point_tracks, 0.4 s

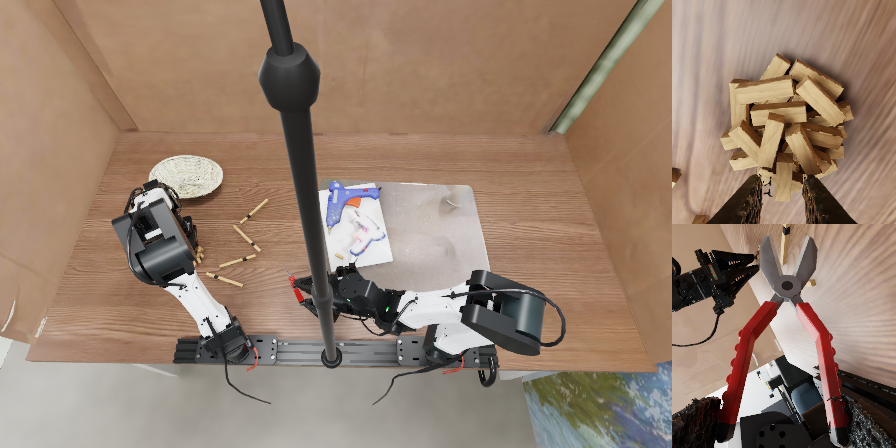R -84 169 895, -88 -6 48, 23 81 53, 59. L -415 72 1056, 3 51 86, -31 -81 50, 21. Camera 991, -1 -49 -87
0: (345.5, 300.9, 0.838)
1: (297.2, 281.5, 0.874)
2: (306.3, 304.3, 0.916)
10: (175.9, 227.8, 0.953)
11: (191.8, 242.8, 1.066)
12: (193.4, 254.8, 1.045)

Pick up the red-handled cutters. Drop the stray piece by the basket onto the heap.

0: (345.6, 301.0, 0.838)
1: (297.6, 282.0, 0.876)
2: (306.6, 303.9, 0.916)
10: (174.6, 226.2, 0.944)
11: (190.5, 240.5, 1.059)
12: (192.2, 252.7, 1.039)
